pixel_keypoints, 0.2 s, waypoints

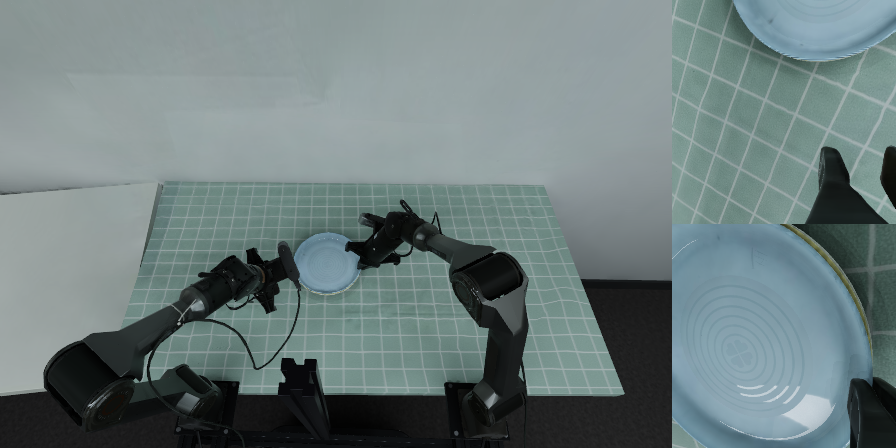R 69 107 978, -33 48 81, 93 28 22, 2. L -154 134 871, 10 17 98, 34 92 -20, 28. Camera 920, -1 -55 -84

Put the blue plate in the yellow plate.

R545531499523558501528561499 L418583501438602500431569501
